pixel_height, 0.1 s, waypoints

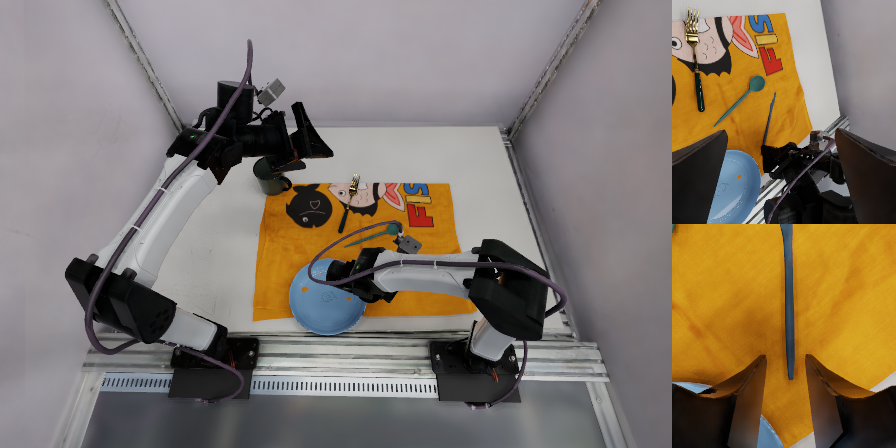R 125 807 287, 40 76 51, 78 0 -62, 34. L -51 531 461, 71 50 50, 67 -70 -24, 89. Camera 850, 0 87 49, 100 0 0

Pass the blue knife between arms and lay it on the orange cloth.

R387281045499499500499 L313156319
